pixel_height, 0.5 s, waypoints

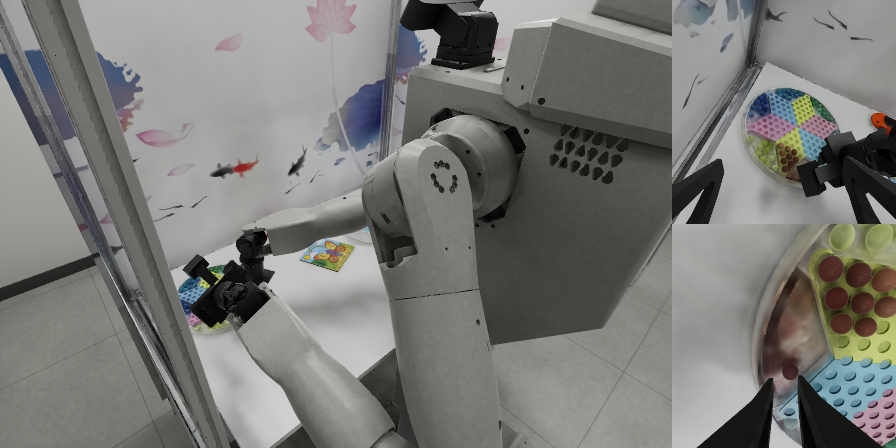R -243 792 777, -10 100 2, -96 -10 26, 18. L -284 600 609, -60 46 65, 56 -34 76, 89. Camera 830, 0 56 83, 100 0 0

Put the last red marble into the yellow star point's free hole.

R254296036500475502501 L212290231500499501501
